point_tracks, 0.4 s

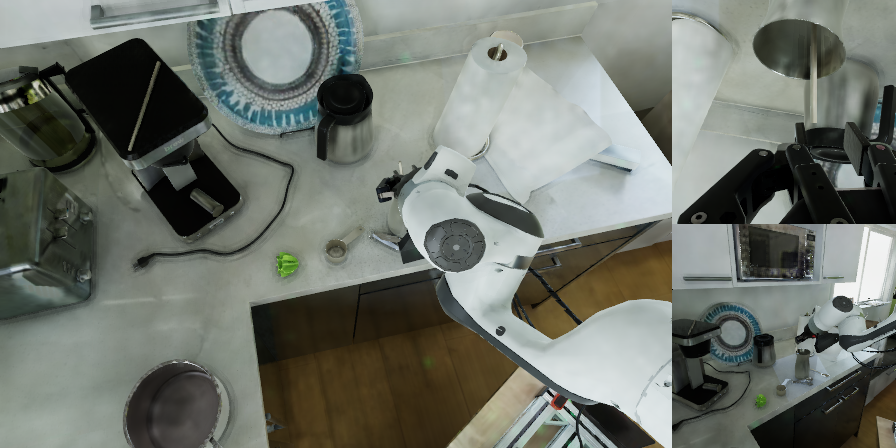R 135 -97 833, -3 -35 94, -96 27 7, 33. Camera 930, -1 -46 -89
0: (419.1, 191.3, 0.720)
1: (419.3, 170.2, 0.831)
2: (392.5, 177.7, 0.834)

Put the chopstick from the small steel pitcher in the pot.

0: (415.1, 186.7, 0.753)
1: (416.4, 166.7, 0.863)
2: (390.3, 173.9, 0.867)
